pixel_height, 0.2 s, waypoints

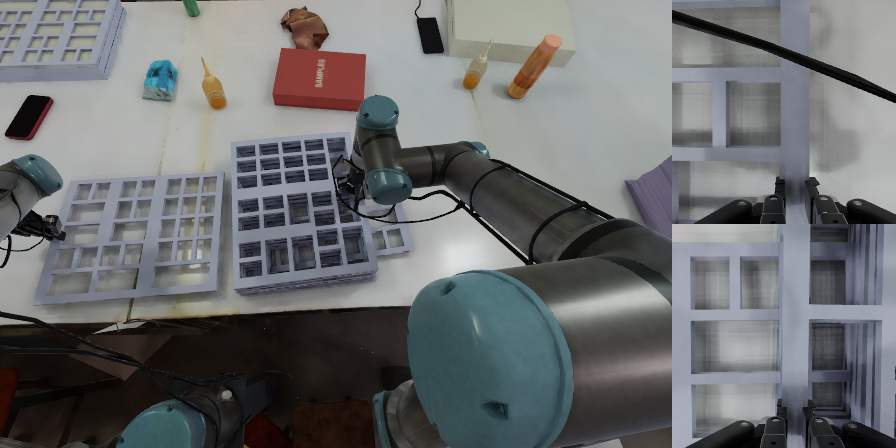R 85 754 398, -2 100 -3, -99 -2 -15, 14. L -705 777 283, 4 100 -3, -100 4 -9, 18. Camera 818, 3 92 38, 100 -3 0

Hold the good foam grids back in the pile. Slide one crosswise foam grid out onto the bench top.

R359199051500500500486 L055238023499500503482
